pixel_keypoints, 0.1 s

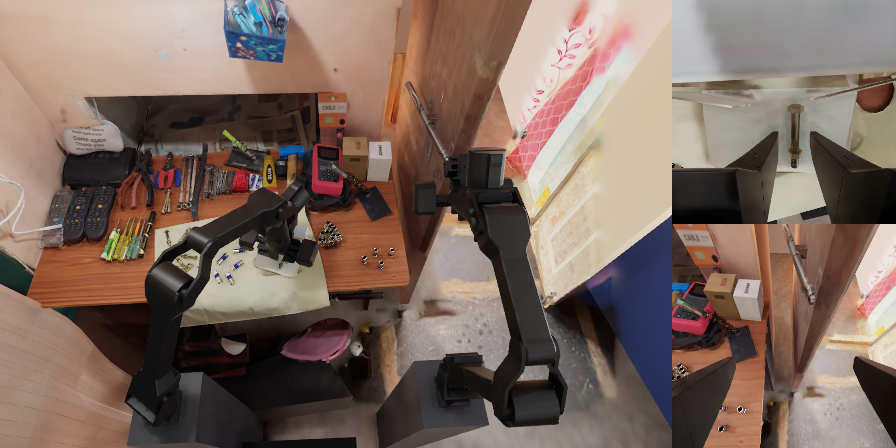R 238 -73 845, -3 -30 95, 100 -5 1, 86. L -138 89 1044, 0 52 85, 96 24 -15, 23. Camera 962, 1 -52 -85

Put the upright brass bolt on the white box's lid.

R634469500 L440513488455552489437545490
